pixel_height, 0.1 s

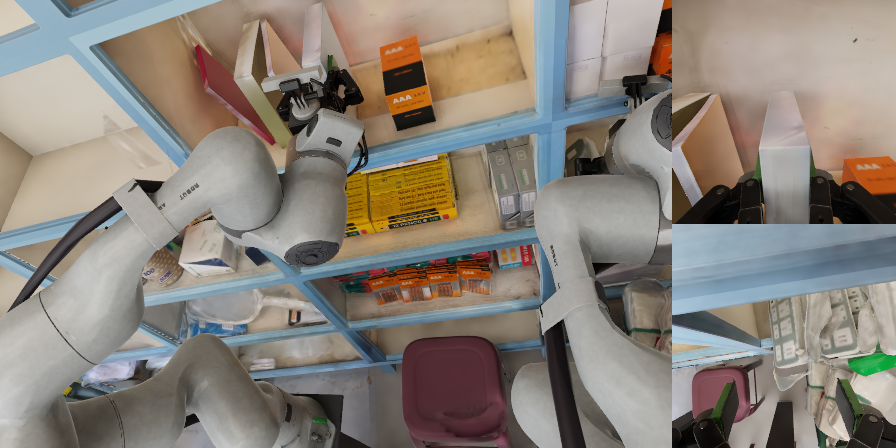R 215 722 484, 4 88 48, 99 3 -13, 87. L -200 493 642, 3 -3 100, 100 -1 -3, 33. Camera 1006, -28 79 54, 94 33 0

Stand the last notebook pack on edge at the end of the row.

R615173284500500500501 L322069508499500500467
